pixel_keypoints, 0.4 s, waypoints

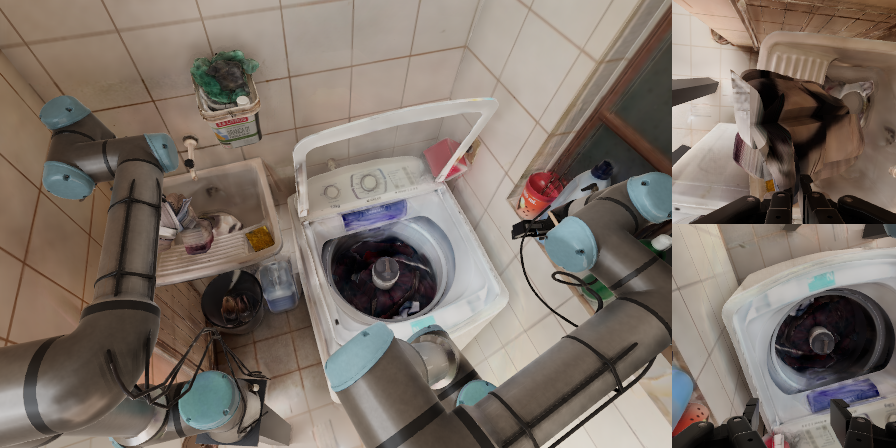R 450 25 819, -9 21 97, -100 -2 -9, 62. L -468 -68 929, 16 46 87, -38 -79 48, 9. Camera 1737, 0 -56 -83

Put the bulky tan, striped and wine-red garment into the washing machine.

R731506425712516437673521439 L295422500325457498326466502
